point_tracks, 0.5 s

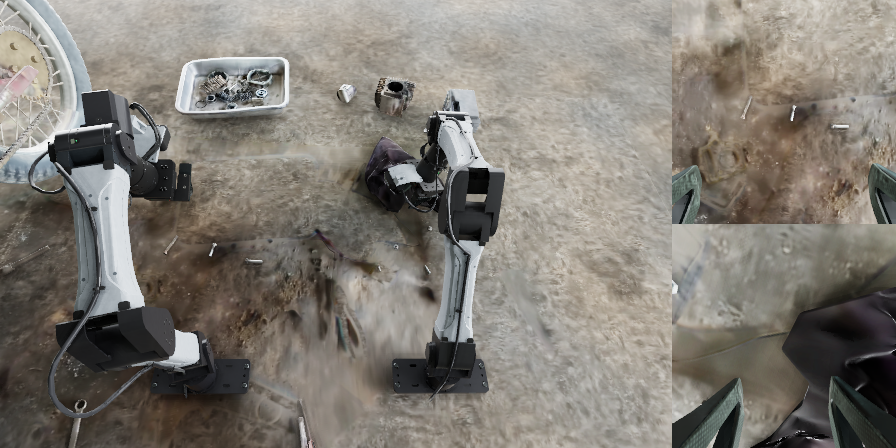R 189 -71 1067, -34 58 74, -36 -81 47, 53. L -327 -66 763, -4 12 99, 100 1 4, 98. Camera 923, 2 -54 -84
0: (431.6, 165.5, 0.978)
1: (414.4, 208.0, 1.050)
2: (402.2, 186.5, 1.084)
10: (132.0, 173.2, 0.644)
11: (193.4, 189.4, 0.766)
12: (129.5, 188.5, 0.761)

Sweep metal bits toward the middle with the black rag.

0: (429.4, 163.2, 0.979)
1: (412.8, 205.2, 1.053)
2: (400.2, 183.9, 1.085)
